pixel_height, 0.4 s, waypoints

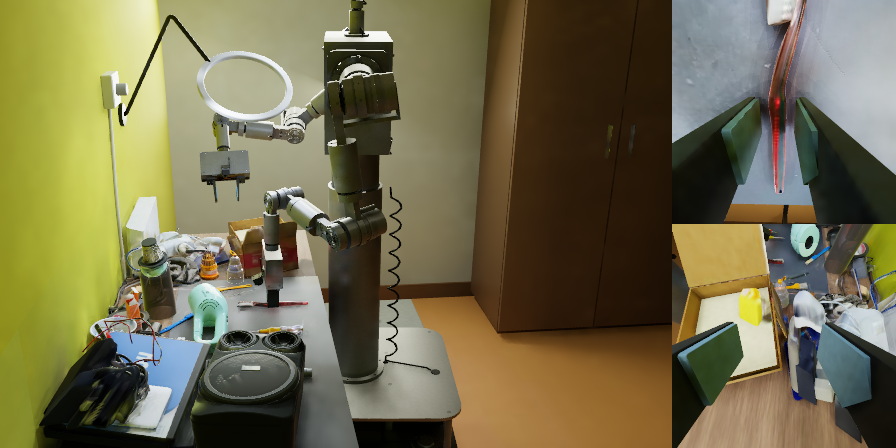R -339 686 2133, 13 72 -68, -98 0 -18, 59. L -171 862 1760, -1 100 -1, -16 1 99, 25. Base. Camera 883, 0 34 94, 100 0 0

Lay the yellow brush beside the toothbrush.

R227196197499501500501 L273299026500500500499 B500500501
